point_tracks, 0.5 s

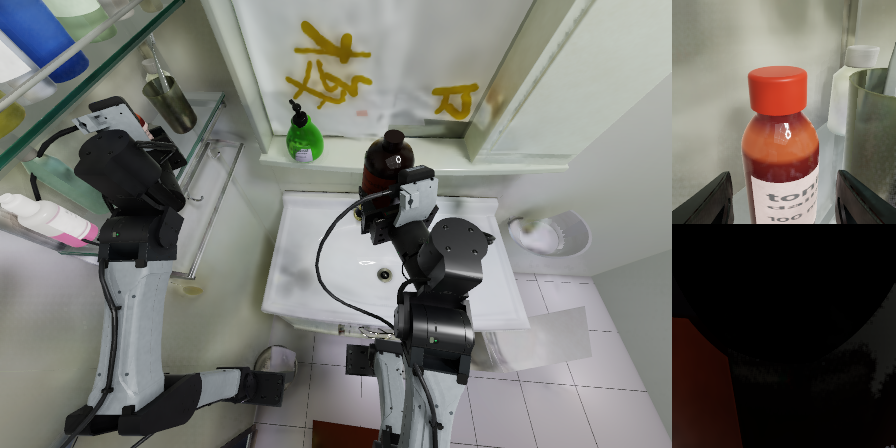R 83 -64 418, -30 -79 53, 95 -27 13, 75. L -372 -166 437, -57 -71 42, 82 -50 27, 52. Camera 828, -4 -50 -86
0: (414.2, 244.8, 0.354)
1: (357.4, 195.2, 0.412)
2: (406.7, 181.9, 0.424)
10: (153.2, 174.9, 0.387)
11: (157.5, 127.8, 0.447)
12: (117.0, 143.1, 0.427)

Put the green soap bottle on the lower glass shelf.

0: (414.2, 244.8, 0.354)
1: (363.4, 193.6, 0.413)
2: (401.0, 183.5, 0.422)
10: (178.7, 181.4, 0.370)
11: (196.5, 126.5, 0.433)
12: (139.0, 143.9, 0.412)
